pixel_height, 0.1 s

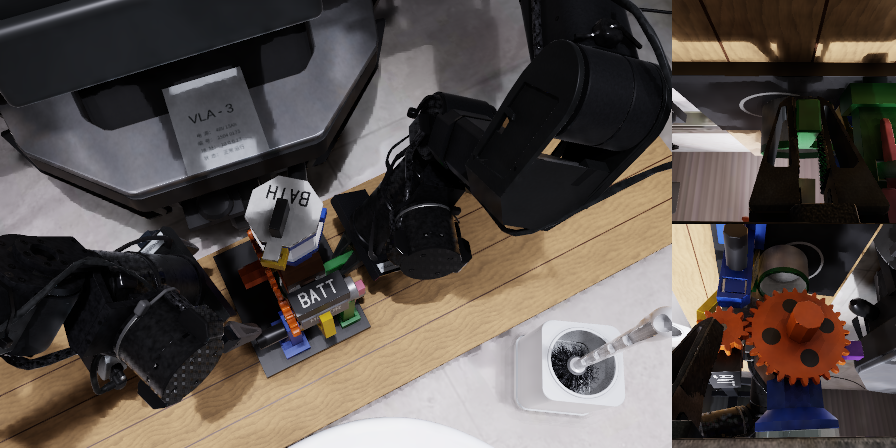R -118 623 164, 33 91 24, -62 2 78, 100. L 8 737 226, -45 86 -24, 45 -1 -89, 11. Camera 912, 0 94 35, 100 0 0

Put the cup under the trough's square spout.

R219290289500500500501 L336251175503502500489
